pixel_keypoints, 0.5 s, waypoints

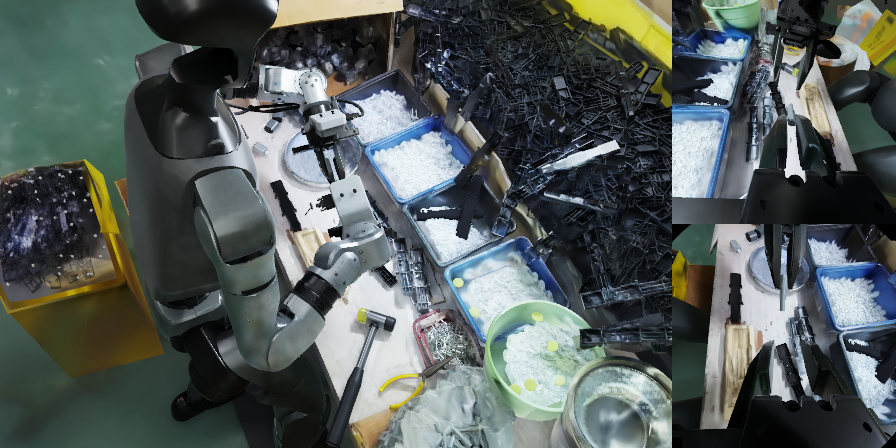R 31 -3 1089, -9 -23 97, 96 -29 2, 29. L 2 -72 1119, 28 96 -9, -95 26 -20, 9. Camera 995, 0 -55 -83

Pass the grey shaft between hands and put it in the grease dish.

R569537497528552490555530502 L452300550478392570487385571
